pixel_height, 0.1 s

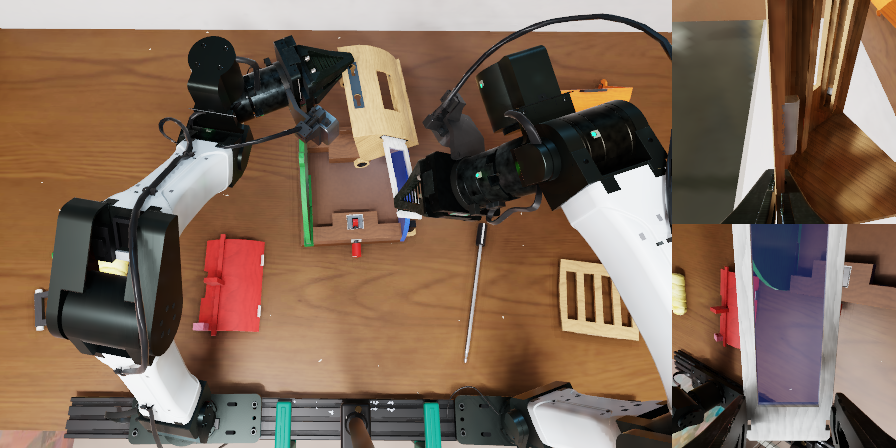R 98 532 209, -56 82 9, 83 55 12, 39. L 12 521 415, 92 -1 40, 0 100 1, 3. Camera 786, 0 95 32, 100 0 0

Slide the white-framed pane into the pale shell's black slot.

R414202252500500500489 L345062265500500500497
